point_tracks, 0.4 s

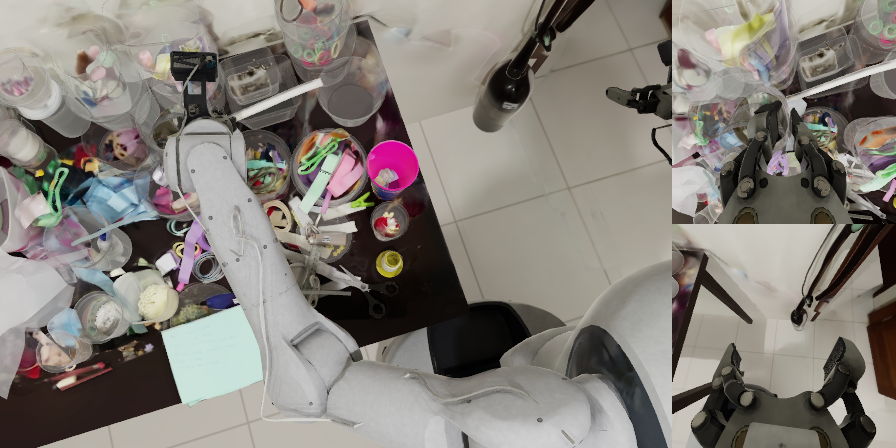R 553 -268 904, -29 -61 73, 93 -37 6, 121. L -226 -196 871, -22 -47 85, 97 -6 22, 10. Camera 1029, 0 -21 -98
0: (690.6, 106.7, 0.816)
1: (602.6, 91.7, 0.900)
2: (670.6, 64.9, 0.909)
10: (208.7, 134.7, 0.769)
11: (217.3, 113.0, 0.875)
12: (199.8, 113.1, 0.868)

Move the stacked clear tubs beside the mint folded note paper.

10: (219.8, 164.5, 0.706)
11: (222.6, 138.7, 0.811)
12: (210.3, 140.3, 0.807)
